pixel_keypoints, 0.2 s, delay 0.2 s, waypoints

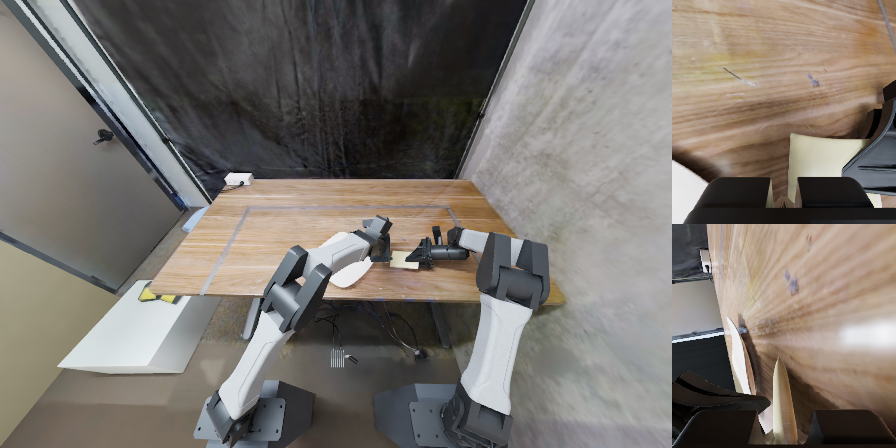R 270 146 722, -83 11 54, 43 75 51, 9. L 197 143 726, 52 20 83, 85 -12 -51, 0. Camera 650, -2 -69 -72

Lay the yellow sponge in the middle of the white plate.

R607553482571550493572554485 L540550469554550471549550473
